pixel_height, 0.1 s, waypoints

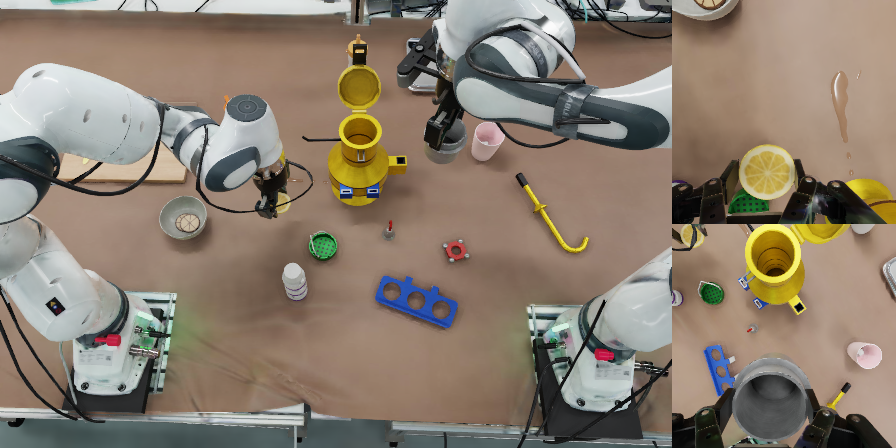R 204 794 580, 1 100 0, 58 -1 82, 70. L -141 1054 571, 3 100 0, 30 -1 95, 56. Camera 1158, -1 90 44, 100 1 0

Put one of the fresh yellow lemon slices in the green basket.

R446132365499500501460 L297210108500499504489
